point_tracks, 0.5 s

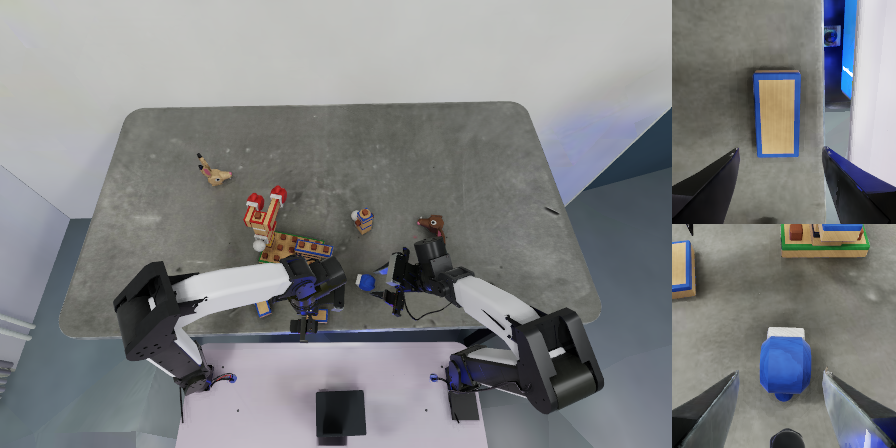R 99 147 912, -72 18 67, 24 -85 48, 53. L -69 211 878, 0 48 88, -4 88 -48, 53. Camera 918, 0 -48 -88
0: (417.7, 279.3, 0.831)
1: (373.0, 296.8, 0.894)
2: (378.5, 269.8, 0.929)
10: (303.3, 297.0, 0.772)
11: (305.8, 327.6, 0.860)
12: (308.2, 297.4, 0.895)

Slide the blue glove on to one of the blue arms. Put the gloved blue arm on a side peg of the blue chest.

0: (406.7, 280.6, 0.851)
1: (364.1, 294.8, 0.918)
2: (370.0, 271.0, 0.948)
10: (304.7, 300.5, 0.800)
11: (307.2, 327.8, 0.890)
12: (309.3, 302.2, 0.920)
